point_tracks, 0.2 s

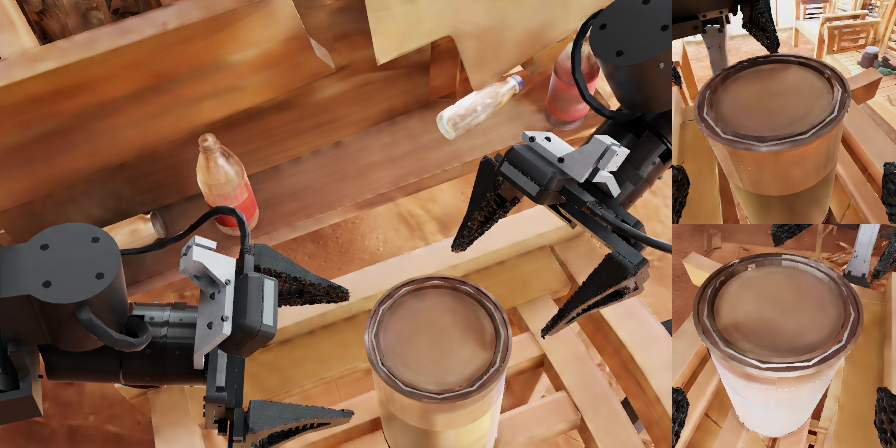R 131 43 502, -66 74 13, -59 -61 53, 94. L -2 94 482, 99 7 15, 2 83 -56, 94. Camera 872, -8 -56 -82
0: (619.6, 161.1, 0.487)
1: (565.3, 331.8, 0.472)
2: (456.5, 233.8, 0.532)
10: (165.4, 344.6, 0.464)
11: (335.3, 429.9, 0.450)
12: (331.8, 283.7, 0.514)

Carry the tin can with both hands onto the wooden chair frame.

0: (652.2, 142.6, 0.485)
1: (602.4, 315.3, 0.472)
2: (487.3, 219.9, 0.531)
10: (138.3, 342.5, 0.462)
11: (307.1, 429.9, 0.451)
12: (307.1, 283.8, 0.515)
